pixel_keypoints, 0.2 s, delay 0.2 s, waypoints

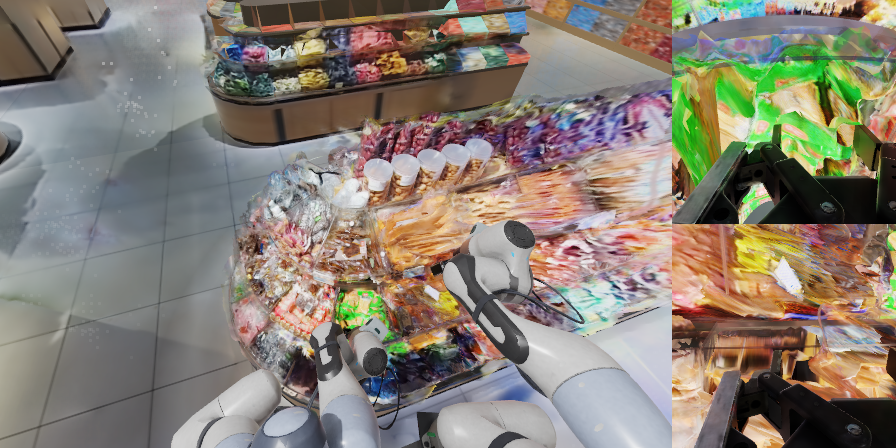R 354 144 946, -11 36 93, -95 23 -20, 87. L 66 392 1098, -10 11 99, -99 -2 -10, 65. Camera 1214, 0 -65 -76

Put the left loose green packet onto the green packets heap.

R628553500625559501594574498 L523670499504657499531657500
